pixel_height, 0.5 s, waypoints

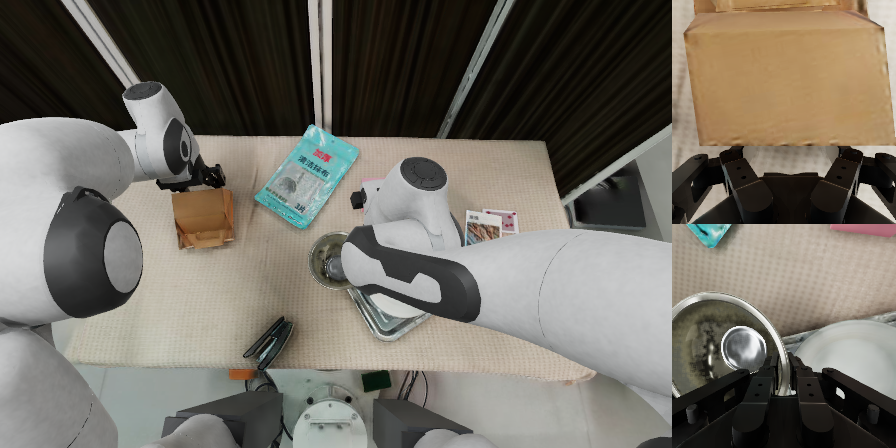R 70 775 230, -18 98 -9, 95 19 23, 8. L -339 853 421, 4 99 -16, -99 2 -13, 70. Camera 877, 1 93 37, 100 -1 0

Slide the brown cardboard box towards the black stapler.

R398258106506498498492 L204208024502511502501
